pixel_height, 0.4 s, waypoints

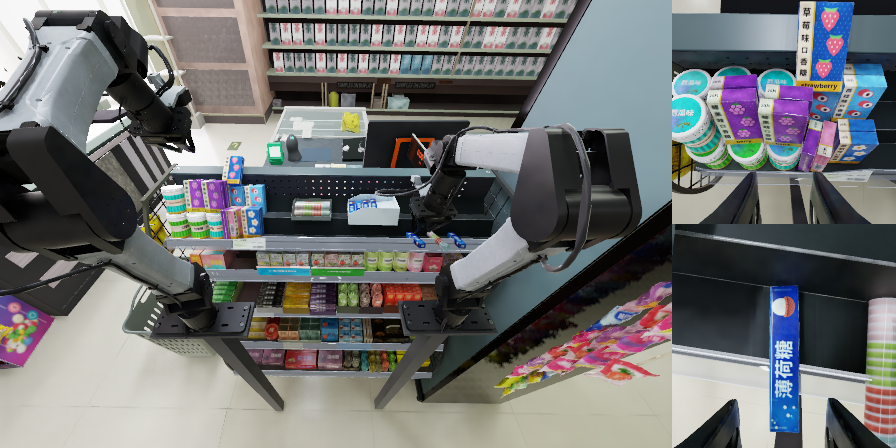R 242 477 465, -8 100 6, 99 7 14, 42. L -343 271 516, -2 88 47, 100 1 2, 26. Camera 559, 1 71 71, 100 -1 0

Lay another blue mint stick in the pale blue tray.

R416236038501502499501 L185147288500500500499
